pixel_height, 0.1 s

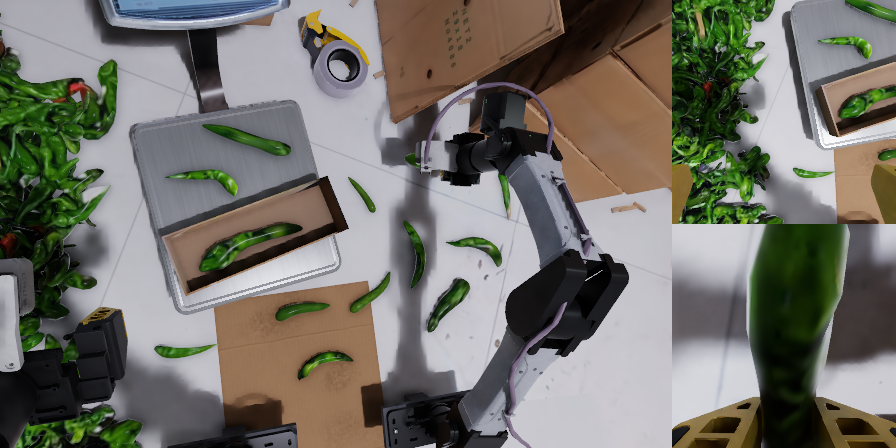R 436 767 224, 0 99 15, 0 -15 99, 22. L -166 441 -50, -3 88 48, 100 -2 9, 94. Camera 851, 25 96 11, 97 -25 0

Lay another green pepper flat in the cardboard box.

R460167152503496500494 L039326411500500500500
